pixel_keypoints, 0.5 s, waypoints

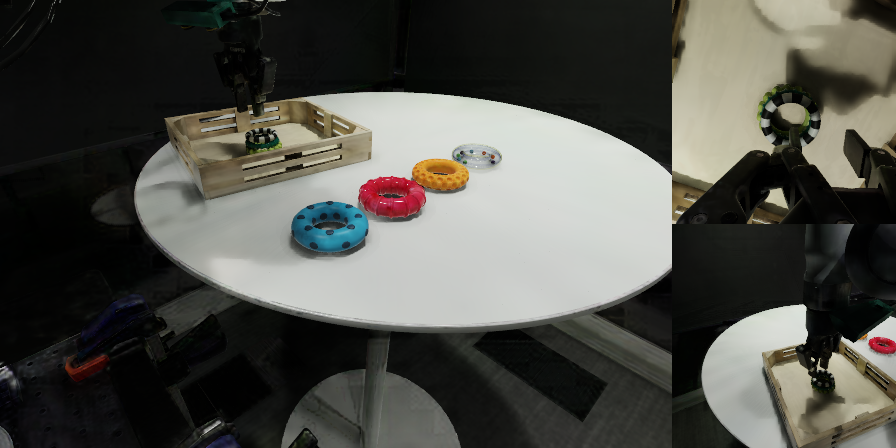R -159 -215 723, 2 84 54, -78 -32 54, 42. Camera 274, -2 -85 -53

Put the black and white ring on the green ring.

R403117380435232366392226410
